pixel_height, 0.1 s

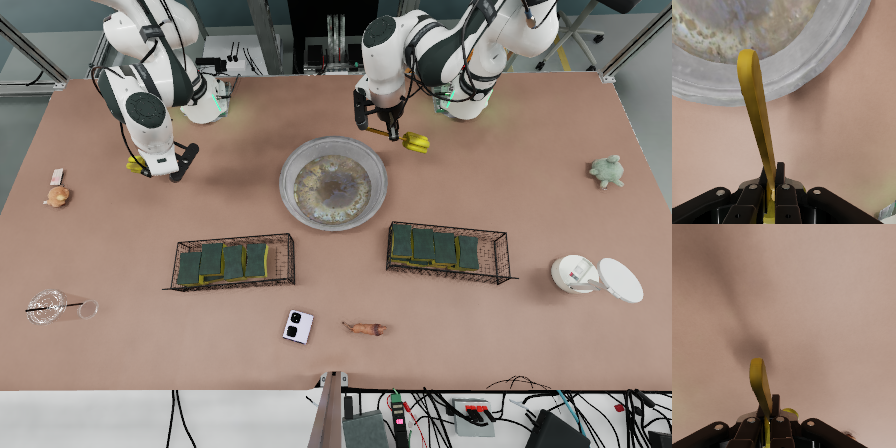R -566 759 467, -47 87 14, -32 -2 -95, 6. L 175 740 556, 28 96 0, -2 1 100, 8. Camera 931, -1 94 34, 100 1 0

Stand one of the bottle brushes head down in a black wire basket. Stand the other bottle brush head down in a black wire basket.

R175176206494496472494 L414151210500496527492
